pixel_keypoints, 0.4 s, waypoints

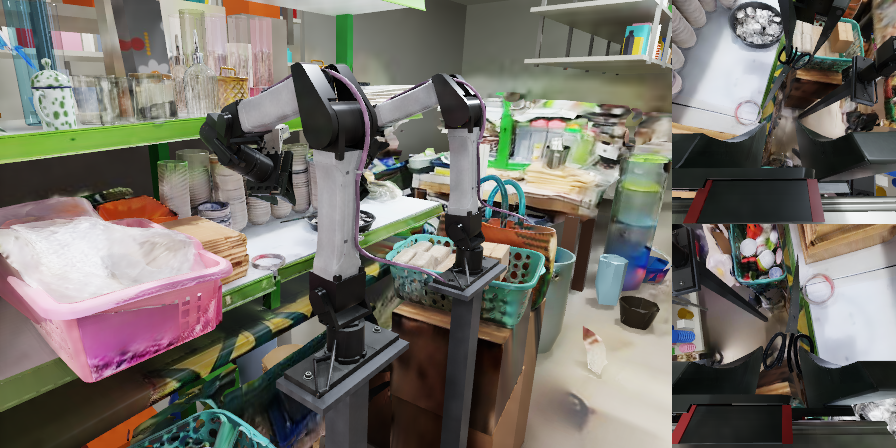R 9 -46 1133, -56 75 -34, -64 -12 76, 57. L -117 -57 991, 46 23 86, 88 3 -48, 45. Camera 434, 0 -96 -29

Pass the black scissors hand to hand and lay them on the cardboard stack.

R524414492506464498494461465 L418441530465461518447457521
